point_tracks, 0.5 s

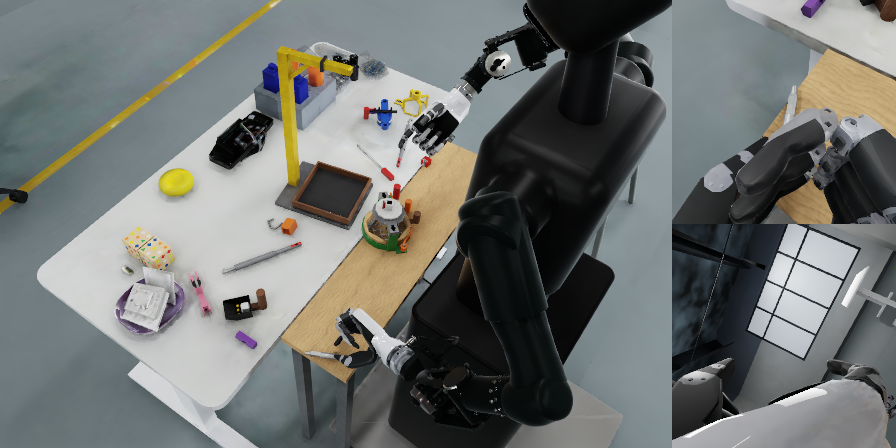R 161 -190 1208, -65 38 -66, -45 50 74, 74, tips -14 98 193, -13 194 199, -26 128 150, -48 134 143, -69 139 137. L 2 270 1203, -63 55 55, -2 -72 69, 24, tips 57 133 191, 60 180 201, 60 135 146, 80 139 136, 101 145 128. Camera 1143, 0 -62 -78
0: (440.5, 120.7, 1.287)
1: (423.4, 121.4, 1.173)
2: (399.1, 148.4, 1.243)
3: (-0.014, 0.098, 0.193)
4: (-0.013, 0.194, 0.199)
5: (-0.026, 0.128, 0.150)
6: (-0.048, 0.134, 0.143)
7: (-0.069, 0.139, 0.137)
10: (374.3, 325.6, 1.136)
11: (336.5, 341.7, 1.218)
12: (337.0, 359.9, 1.187)
13: (0.057, 0.133, 0.191)
14: (0.060, 0.180, 0.201)
15: (0.060, 0.135, 0.146)
16: (0.080, 0.139, 0.136)
17: (0.101, 0.145, 0.128)

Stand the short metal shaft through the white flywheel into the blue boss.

0: (440.5, 120.6, 1.287)
1: (423.9, 120.6, 1.172)
2: (398.6, 148.9, 1.245)
4: (-0.013, 0.193, 0.199)
10: (373.9, 326.7, 1.139)
11: (336.0, 341.4, 1.222)
12: (336.6, 361.9, 1.188)
14: (0.060, 0.179, 0.201)
